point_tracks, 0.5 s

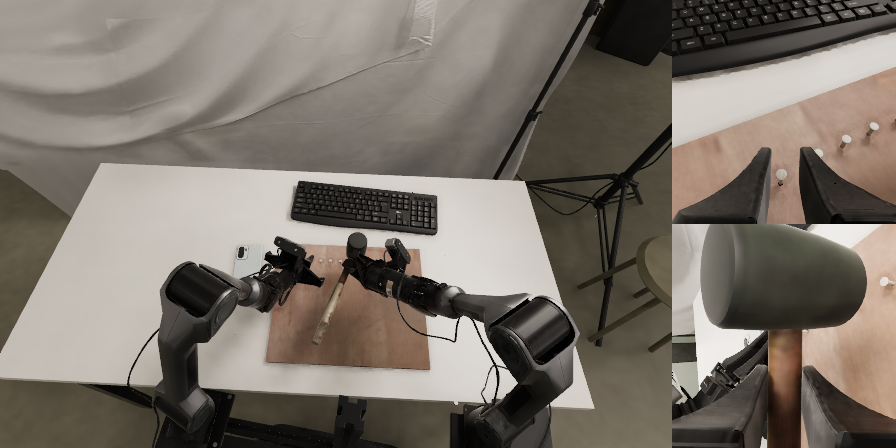R 36 103 917, -65 -19 74, 49 63 60, 19. L -78 91 1008, 38 -28 88, 88 40 -26, 16. Camera 946, 1 -56 -83
0: (388.2, 281.2, 0.829)
1: (347.2, 261.9, 0.905)
2: (354.7, 270.9, 0.928)
10: (284.1, 276.5, 0.902)
11: (312.6, 261.1, 1.003)
12: (300.9, 255.4, 1.012)

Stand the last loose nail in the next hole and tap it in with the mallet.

0: (388.2, 281.2, 0.828)
1: (349.0, 264.0, 0.911)
2: (352.9, 268.7, 0.923)
10: (267.0, 268.3, 0.895)
11: (293.5, 252.0, 1.001)
12: (281.1, 247.7, 1.008)
